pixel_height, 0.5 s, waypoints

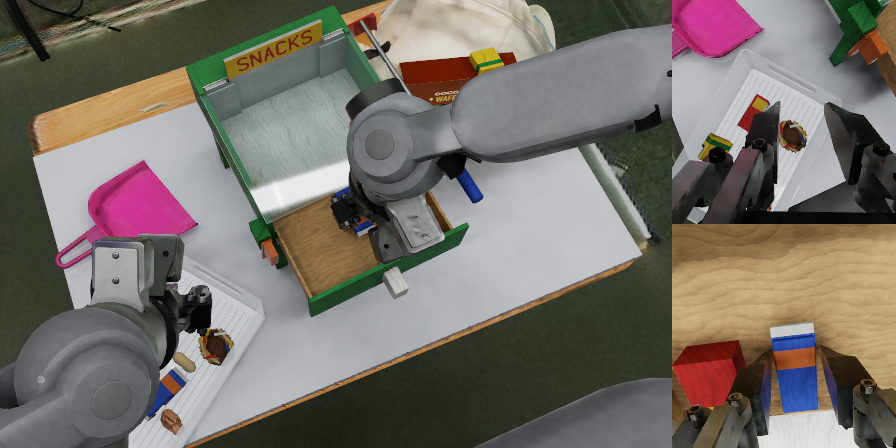R 31 862 369, -9 98 19, -89 0 -46, 35. L -165 758 238, 3 87 50, 100 0 -5, 30. Camera 979, 0 92 39, 100 0 0

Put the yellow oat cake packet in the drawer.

R362217128499500500504 L188289221500500500501
